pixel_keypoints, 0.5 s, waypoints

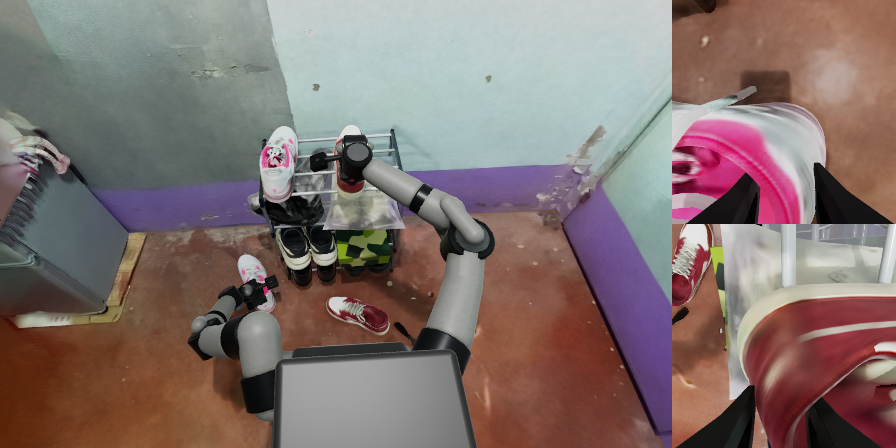R 44 -127 1028, 1 40 92, -5 -92 40, 26. L -281 285 1428, 31 32 89, 41 80 -43, 28. Camera 1448, -2 -54 -84

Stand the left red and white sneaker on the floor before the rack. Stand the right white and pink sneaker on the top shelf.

R518386446516430459515411453 L405591460423605466420591462
